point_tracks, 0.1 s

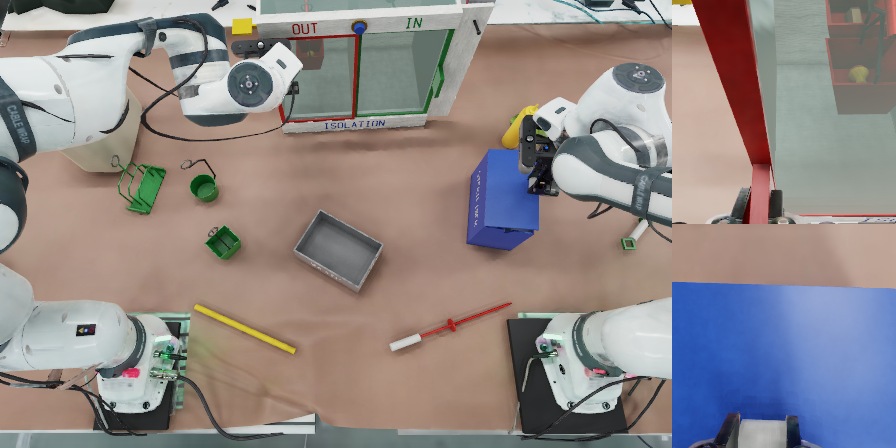R 455 -94 916, 3 35 94, 17 -92 34, 28. L -149 -324 968, -4 -30 95, 100 -7 2, 11. Camera 1037, -1 -33 -94
0: (560.5, 156.4, 0.804)
1: (534.7, 192.6, 0.908)
2: (534.6, 173.8, 0.925)
10: (268.3, 89.1, 0.854)
11: (280.6, 89.8, 0.968)
12: (267.9, 90.5, 0.968)

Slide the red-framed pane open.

0: (550.5, 141.9, 0.762)
1: (527.1, 175.5, 0.871)
2: (527.2, 167.2, 0.877)
10: (293.6, 87.4, 0.853)
11: (301.1, 88.4, 0.968)
12: (292.9, 88.9, 0.967)
